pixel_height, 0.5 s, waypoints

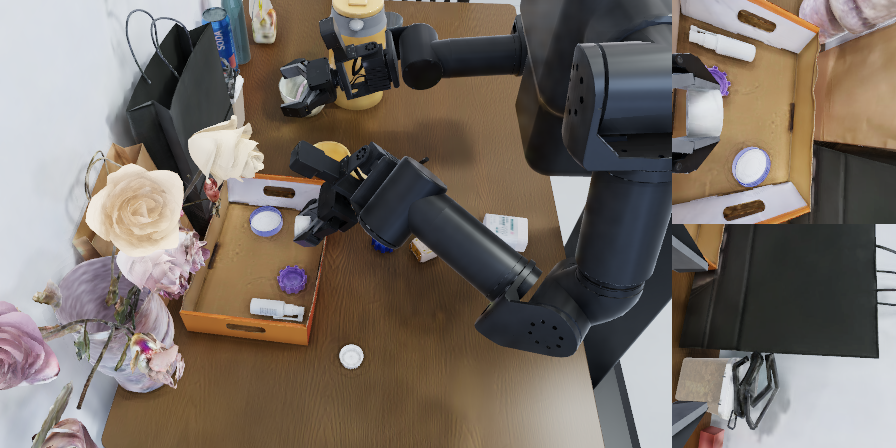R -132 782 951, -97 25 -6, -7 -2 100, 107. L -66 832 638, -64 77 4, 6 0 100, 42. Camera 950, -1 79 61, 100 1 0

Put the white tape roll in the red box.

L247209113501506501482
